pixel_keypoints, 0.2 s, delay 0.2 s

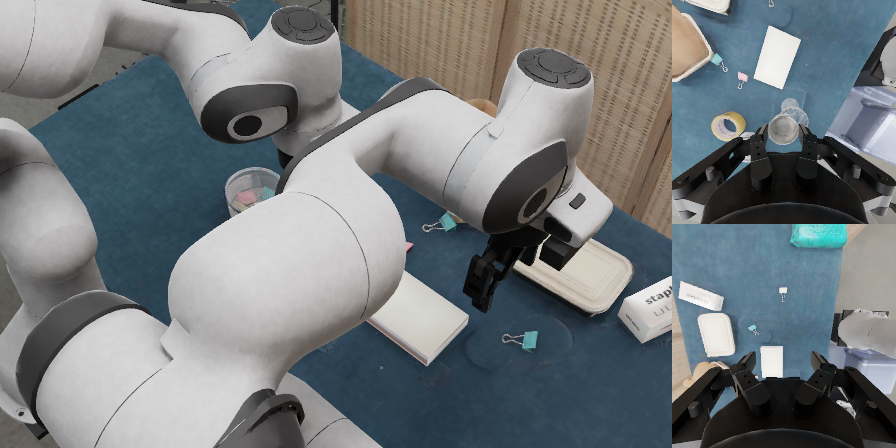R 200 68 1068, 0 65 76, -67 57 -48, 85. L -37 -19 1241, 0 61 79, -35 74 -57, 47. Camera 1178, 0 -63 -78

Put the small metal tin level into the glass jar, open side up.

L463402490462502498469481481
